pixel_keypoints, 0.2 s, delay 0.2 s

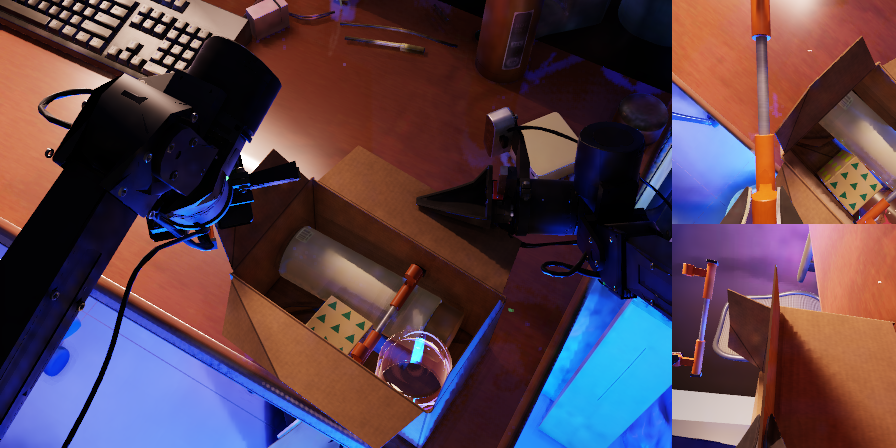R 98 -22 876, -99 -5 13, 11 36 93, 3. L -118 -15 735, -8 11 99, 98 -19 10, 13. Camera 874, -2 -52 -86

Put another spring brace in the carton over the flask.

R708477500592464502593475498 L395486480428527480405524485
